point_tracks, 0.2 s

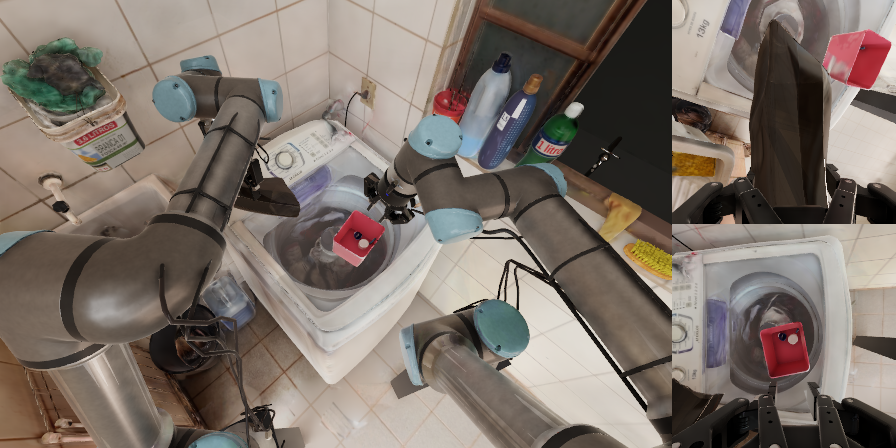R 101 -29 782, -18 35 92, 67 73 -15, 36. L -236 -72 832, 16 84 52, 89 11 -44, 72. Camera 1081, 0 -53 -85
0: (395.0, 189.9, 0.671)
1: (369.8, 203.6, 0.786)
2: (385.7, 220.5, 0.777)
10: (229.3, 151.8, 0.769)
11: (258.6, 197.5, 0.812)
12: (231.2, 195.0, 0.852)

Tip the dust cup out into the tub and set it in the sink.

0: (394.9, 189.9, 0.671)
1: (369.8, 203.6, 0.786)
2: (385.6, 220.3, 0.778)
10: (169.7, 171.3, 0.728)
11: (205.8, 209.9, 0.801)
12: (186.5, 214.0, 0.807)
